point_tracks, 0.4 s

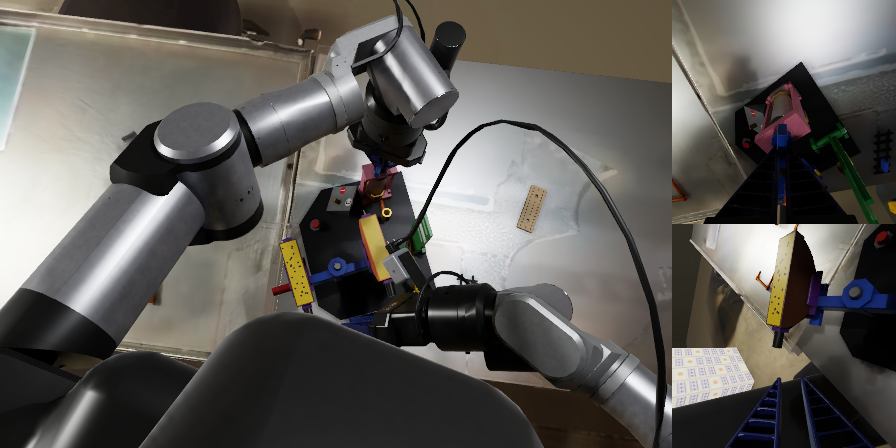R 23 155 792, -80 9 60, 57 -21 79, 22. L 76 -101 857, 0 25 97, 93 36 -9, 9. Camera 973, 0 -25 -97
0: (418.7, 325.0, 0.720)
1: (342.9, 327.6, 0.775)
2: (357.5, 317.8, 0.808)
10: (388.1, 135.1, 0.740)
11: (388.8, 167.5, 0.855)
12: (373.0, 161.7, 0.858)

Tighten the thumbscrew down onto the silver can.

0: (418.7, 325.0, 0.720)
1: (343.0, 327.6, 0.775)
2: (357.4, 317.8, 0.808)
10: (388.1, 135.3, 0.740)
11: (393.9, 169.5, 0.855)
12: (367.9, 159.9, 0.859)
